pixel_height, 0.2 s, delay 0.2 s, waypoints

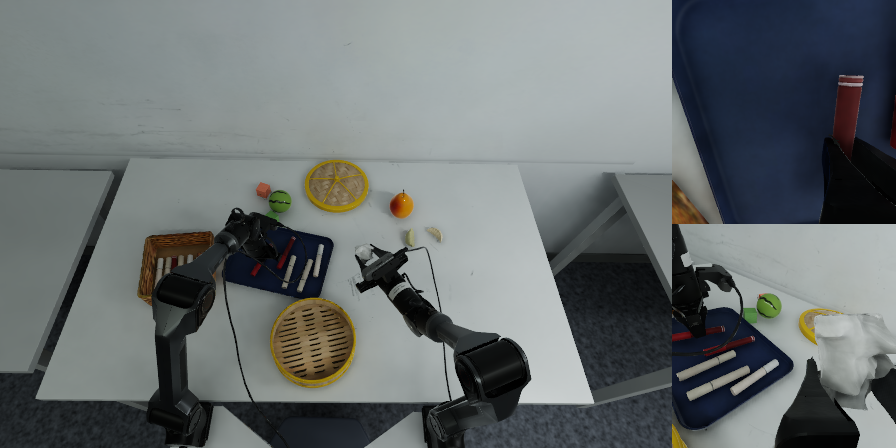R 91 873 471, -50 24 83, 82 -16 54, 43. L -201 1013 534, 6 99 12, 92 0 -39, 13. Camera 1045, 1 84 54, 100 -2 0

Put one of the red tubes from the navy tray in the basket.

R351255167501492501495 L259251092500499500487
